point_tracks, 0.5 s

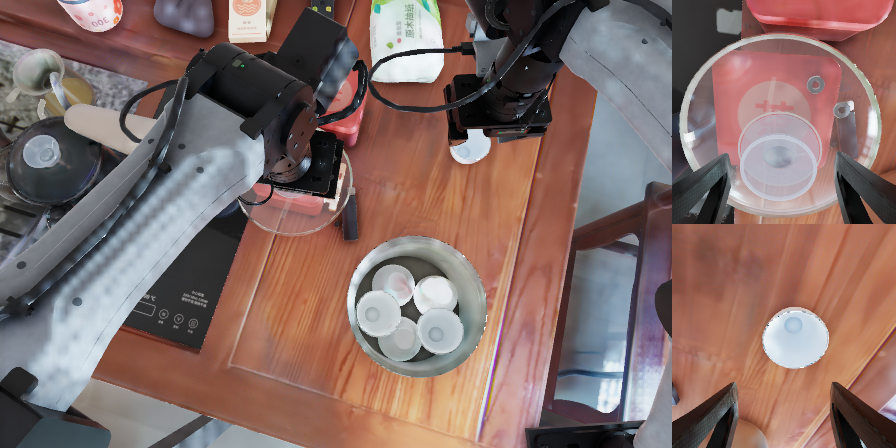R 182 -115 579, -2 27 96, 100 -6 3, 62. L -55 -65 558, -1 7 100, 99 16 -1, 71. Camera 630, 1 -24 -97
0: (514.1, 81.7, 0.463)
1: (445.5, 136.6, 0.578)
2: (508.1, 133.5, 0.580)
10: (280.7, 148.5, 0.438)
11: (328.4, 177.6, 0.557)
12: (255.8, 166.0, 0.558)

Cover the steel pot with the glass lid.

0: (513.2, 79.8, 0.482)
1: (447.7, 130.7, 0.598)
2: (508.2, 129.3, 0.599)
10: (280.7, 148.4, 0.438)
11: (328.5, 177.6, 0.557)
12: (255.7, 165.9, 0.558)
